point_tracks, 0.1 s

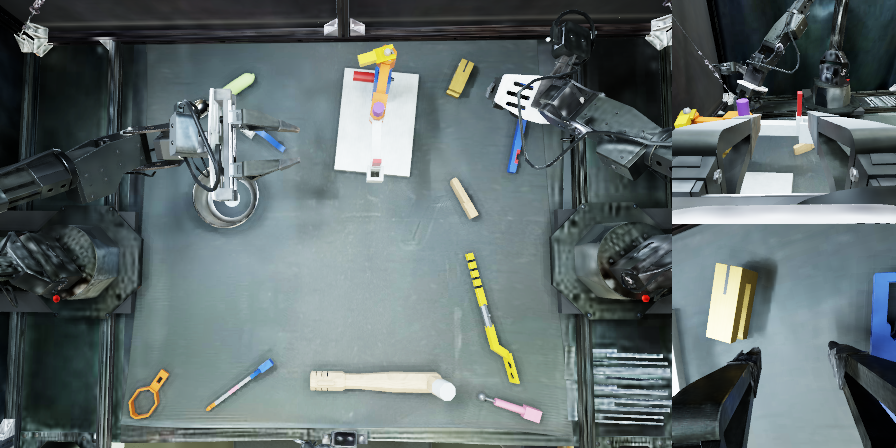R 291 -227 803, -20 -40 89, 94 18 29, 40. L -61 -109 637, 100 -1 -4, 1 100 -2, 35. Camera 855, -2 -8 -100
0: (544.8, 105.9, 0.696)
1: (488.5, 89.4, 0.794)
2: (517.2, 98.2, 0.812)
10: (206.2, 146.4, 0.642)
11: (292.2, 164.7, 0.637)
12: (291.9, 125.3, 0.638)

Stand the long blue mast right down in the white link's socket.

0: (557.3, 104.8, 0.685)
1: (503.3, 95.6, 0.793)
2: (534.5, 105.5, 0.804)
10: (206.8, 148.2, 0.639)
11: (292.9, 166.7, 0.632)
12: (292.9, 127.3, 0.634)
